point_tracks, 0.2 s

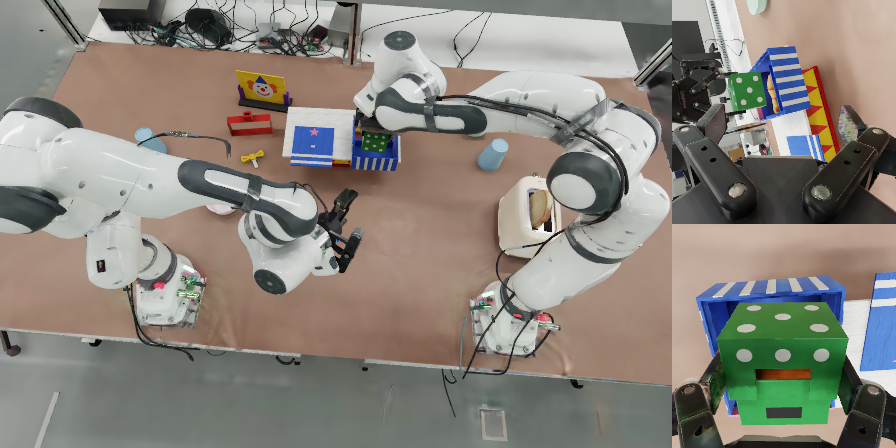R 119 -270 1136, -5 36 93, -99 -12 -1, 72. L 35 -47 987, 47 -46 76, -29 73 62, 85. Camera 1190, 2 -40 -92
0: (382.2, 108.8, 1.024)
1: (390.7, 136.4, 1.136)
2: (360.4, 132.6, 1.136)
10: (327.1, 227.1, 0.896)
11: (343.2, 220.6, 1.019)
12: (355.7, 190.2, 0.954)

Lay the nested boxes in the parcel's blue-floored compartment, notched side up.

0: (383.1, 109.9, 1.034)
1: (385.6, 134.9, 1.148)
2: (368.6, 133.4, 1.147)
10: (327.0, 227.0, 0.894)
11: (343.2, 220.5, 1.018)
12: (355.7, 190.0, 0.953)
